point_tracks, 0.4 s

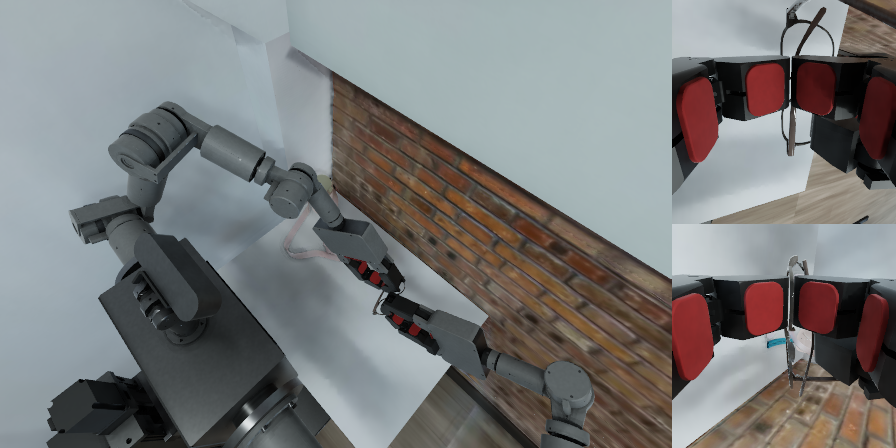R 144 252 931, -68 -17 72, -40 -74 -55, 2. L 146 187 953, 49 65 58, 67 14 -73, 1. Camera 1106, 0 -53 -85
0: (421.3, 327.2, 0.845)
1: (386.6, 313.0, 0.937)
2: (384.3, 308.6, 0.925)
10: (367.5, 263.4, 0.884)
11: (387.9, 287.8, 0.945)
12: (382.3, 285.8, 0.961)

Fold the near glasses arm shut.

0: (420.4, 329.3, 0.848)
1: (385.6, 315.2, 0.939)
2: (383.5, 311.1, 0.928)
10: (370.4, 268.1, 0.896)
11: (390.1, 292.1, 0.958)
12: (384.9, 290.1, 0.972)
